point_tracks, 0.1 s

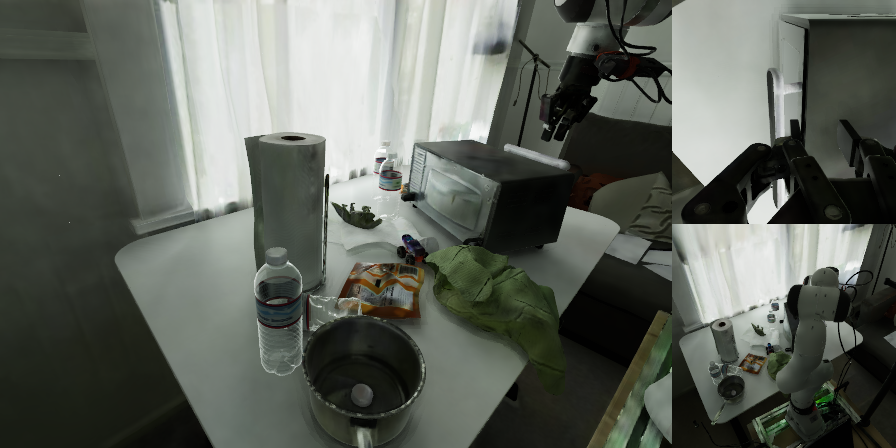R 507 -206 762, -8 83 55, -95 10 -28, 35. Camera 419, 3 -89 -45
0: (578.3, 80.2, 0.696)
1: (562.3, 135.2, 0.770)
2: (544.1, 135.7, 0.754)

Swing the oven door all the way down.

0: (578.8, 80.0, 0.717)
1: (562.9, 133.0, 0.793)
2: (545.3, 133.9, 0.777)
